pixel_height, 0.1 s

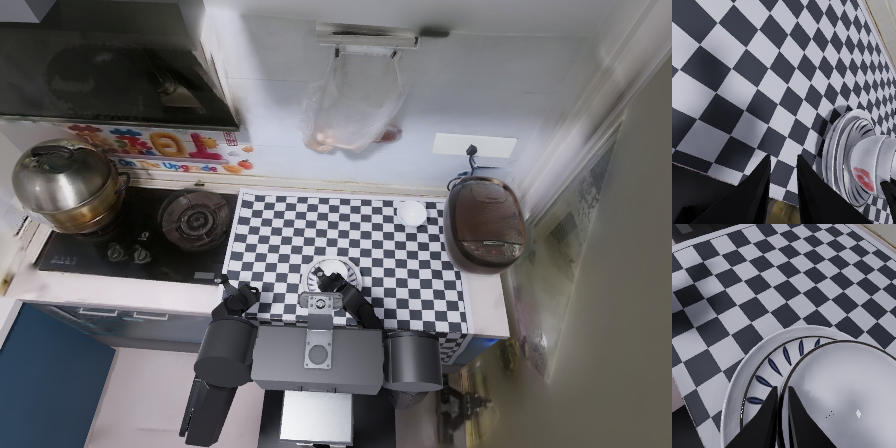R -50 1225 517, -53 64 55, 66 -10 75, 7. L -267 1220 485, 28 72 64, 72 -60 36, 19. Camera 1345, 0 85 52, 100 0 0

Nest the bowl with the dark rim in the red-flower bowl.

R320284119500500500493 L254292124500500500501
